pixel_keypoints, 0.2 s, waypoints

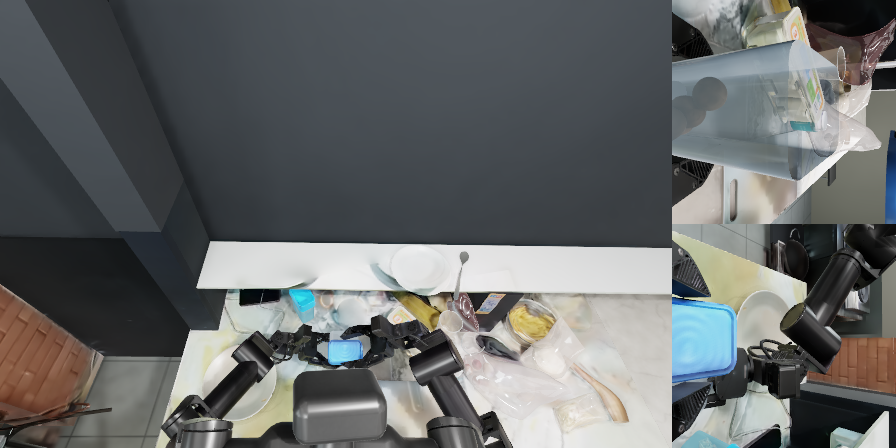R 20 390 1034, -84 36 42, -1 -77 64, 76. L 28 455 1191, 92 26 31, 0 76 -65, 66. Camera 1303, 3 -65 -76

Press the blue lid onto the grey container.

R538657541506683553505659527 L476684500508701511508682489
